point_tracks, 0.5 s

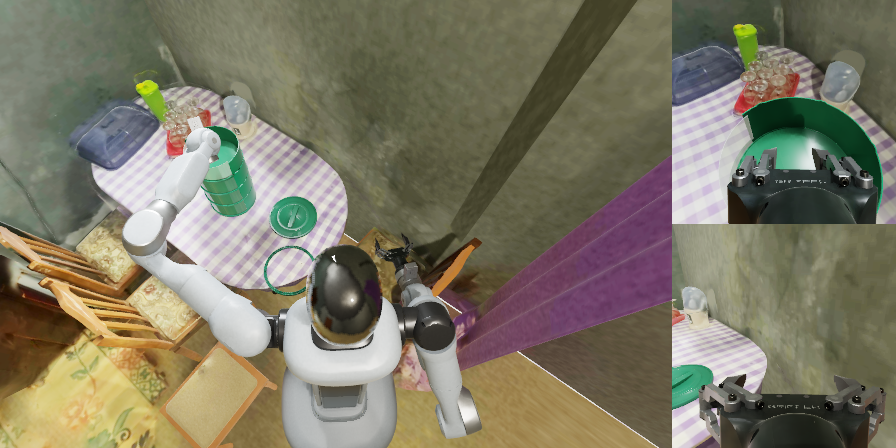R 204 44 1389, -21 -70 68, 98 -17 13, 102. L -495 -309 1372, -29 -23 93, 91 -36 20, 43. Camera 1470, 1 -47 -88
0: (398.5, 258.8, 1.308)
1: (373.2, 237.9, 1.382)
2: (403.2, 232.5, 1.397)
10: (206.0, 144.4, 1.261)
11: (215.4, 141.2, 1.379)
12: (199.2, 146.4, 1.366)

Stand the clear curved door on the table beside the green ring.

10: (191.5, 154.0, 1.242)
11: (204.0, 149.7, 1.359)
12: (187.1, 154.3, 1.349)
